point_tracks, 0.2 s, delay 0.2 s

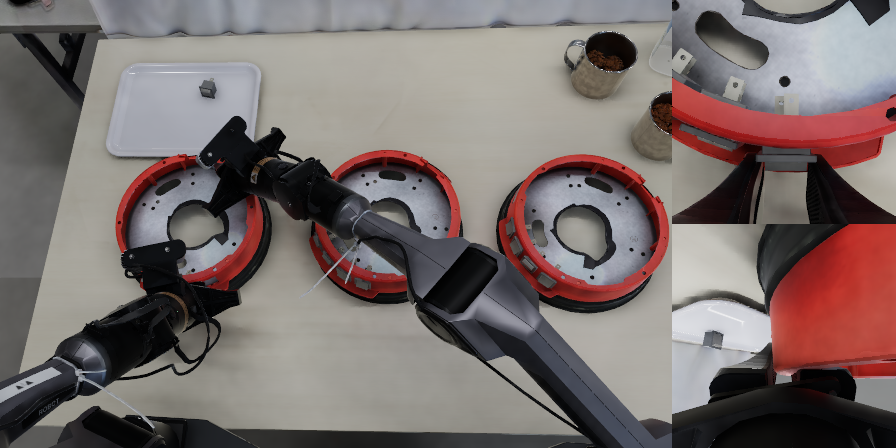R -178 -94 906, -61 -21 76, -60 75 -27, 13. L -210 107 834, -2 -3 100, 99 -16 2, 24. Camera 853, -7 -38 -92
0: (262.1, 175.7, 0.814)
1: (229.6, 156.9, 0.910)
2: (216.0, 171.9, 0.901)
10: (168.3, 313.0, 0.714)
11: (205.6, 295.5, 0.834)
12: (175.7, 300.4, 0.833)

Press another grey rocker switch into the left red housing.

0: (262.6, 183.7, 0.824)
1: (229.2, 170.1, 0.921)
2: (221.2, 179.3, 0.916)
10: (168.5, 313.3, 0.714)
11: (210.9, 294.9, 0.834)
12: (170.7, 301.4, 0.833)
